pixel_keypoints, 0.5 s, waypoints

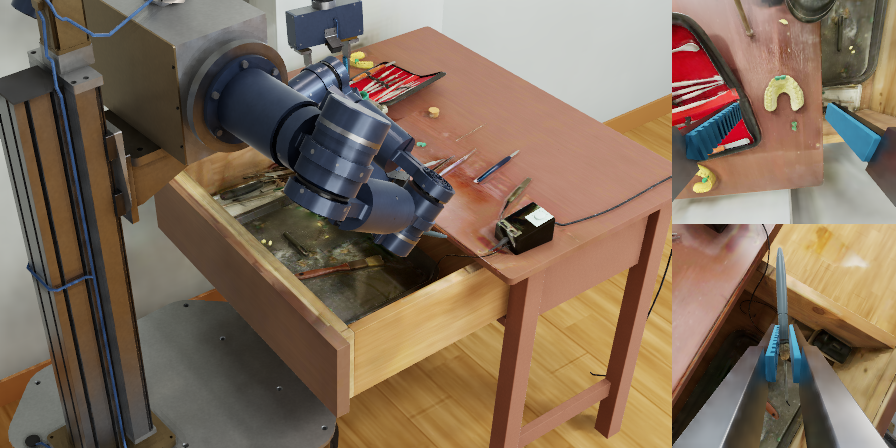R 120 -4 1897, 41 83 37, -42 53 -74, 9. L -16 -317 2241, 6 87 49, -88 28 -39, 81. Base. Camera 1185, 0 -80 -60

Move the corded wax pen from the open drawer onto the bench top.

R569390536593474526586481531 L489202500473289501512274499 B500500500
